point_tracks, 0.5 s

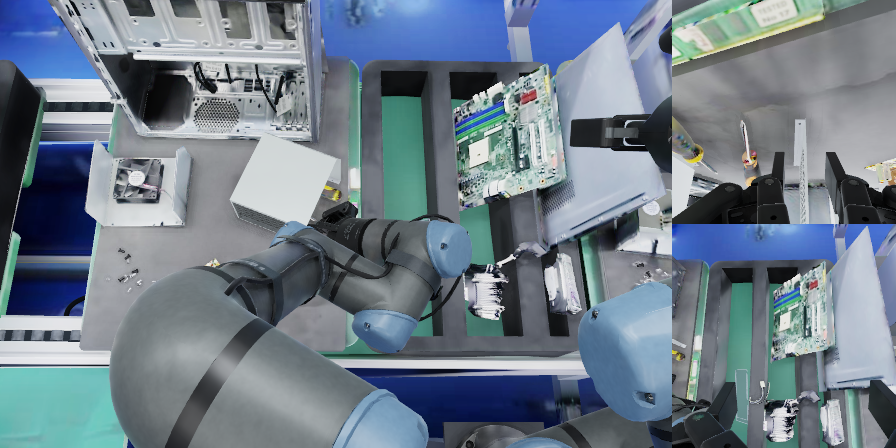R 310 -99 619, -1 -15 99, 100 0 1, 88. L -52 23 993, -67 -3 74, -38 87 -31, 30. Camera 985, 0 -34 -94
0: (689.3, 133.0, 0.500)
1: (571.0, 133.4, 0.618)
2: (668.9, 133.7, 0.620)
10: (353.8, 241.2, 0.904)
11: (300.3, 249.9, 0.985)
12: (311.6, 225.0, 1.001)

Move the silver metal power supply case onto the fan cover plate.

10: (349.3, 240.2, 0.911)
11: (299.8, 241.9, 0.996)
12: (304.2, 231.9, 1.003)
